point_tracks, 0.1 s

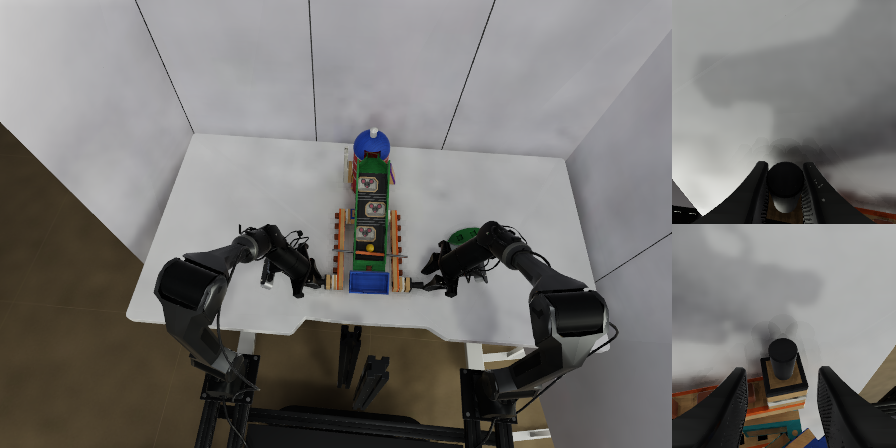R 231 140 1008, -51 49 71, -4 81 -59, 39. L -53 148 1034, 48 52 71, 4 -82 57, 17. Camera 993, 1 -49 -87
0: (462.9, 259.2, 0.924)
1: (426.9, 269.6, 1.026)
2: (429.1, 290.3, 0.991)
10: (289.3, 260.3, 0.949)
11: (316.1, 275.0, 1.045)
12: (315.1, 288.0, 1.023)

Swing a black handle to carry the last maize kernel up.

0: (454.6, 263.9, 0.942)
1: (420.0, 273.5, 1.045)
2: (422.1, 294.4, 1.009)
10: (289.3, 260.3, 0.949)
11: (315.8, 277.9, 1.040)
12: (315.3, 284.9, 1.028)
